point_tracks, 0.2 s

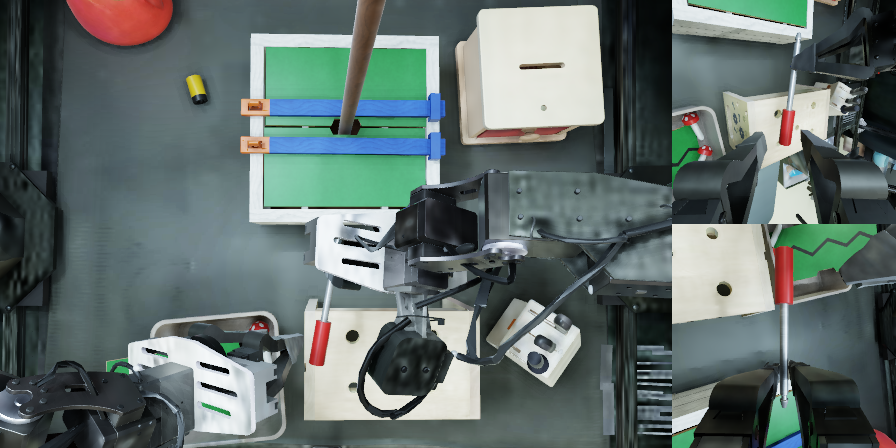R 2 44 494, -49 25 84, -87 -18 -46, 7. L -53 110 454, 59 -1 81, 81 -1 -59, 30. Camera 701, 3 -3 -100
0: (410.8, 241.6, 0.393)
1: (349.2, 269.6, 0.500)
2: (326.1, 266.0, 0.488)
10: (166.7, 375.5, 0.358)
11: (299.4, 346.0, 0.440)
12: (260.0, 338.8, 0.469)

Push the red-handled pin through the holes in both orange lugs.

0: (414.3, 233.1, 0.381)
1: (339.2, 264.3, 0.481)
2: (322.0, 262.6, 0.471)
10: (170.9, 386.2, 0.350)
11: (308.0, 358.1, 0.429)
12: (268.2, 350.2, 0.460)
